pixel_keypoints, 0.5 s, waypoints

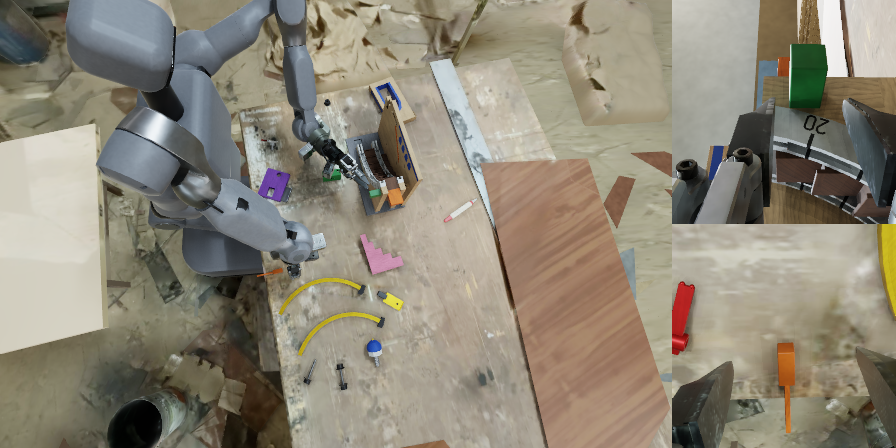R -154 137 993, -18 32 93, 33 91 -25, 64. L 100 -133 986, 69 69 -19, 0 26 96, 35. Camera 1088, 1 -26 -96

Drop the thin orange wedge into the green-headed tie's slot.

R446556514442545513447586510 L505405500
